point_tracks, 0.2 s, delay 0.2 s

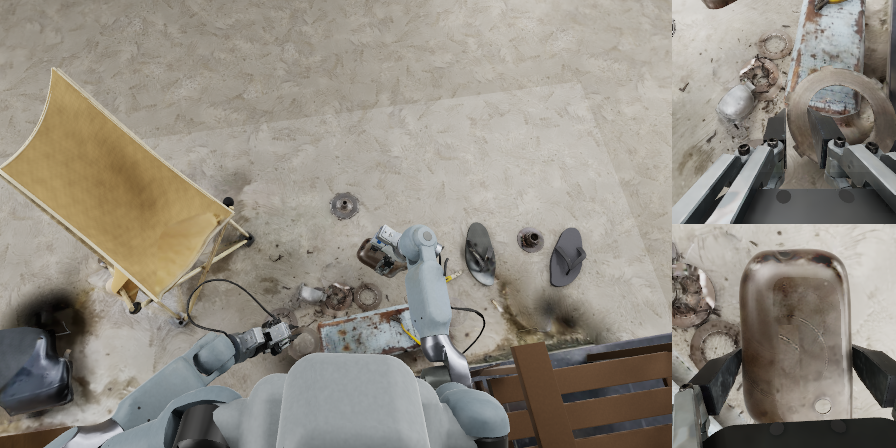R 149 111 1504, -23 21 95, 48 -82 30, 88. L -111 308 1332, 61 -1 80, 40 87 -30, 19. Camera 1561, 1 -33 -94
0: (394.6, 252.7, 1.390)
1: (374.1, 272.6, 1.488)
2: (389.3, 244.3, 1.520)
10: (267.3, 339.5, 1.236)
11: (300.0, 337.4, 1.326)
12: (295.0, 324.6, 1.338)

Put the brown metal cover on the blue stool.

0: (393.6, 253.3, 1.388)
1: (376.3, 267.7, 1.492)
2: (385.7, 250.1, 1.512)
10: (267.3, 339.6, 1.236)
11: (298.8, 334.3, 1.329)
12: (296.2, 327.8, 1.335)
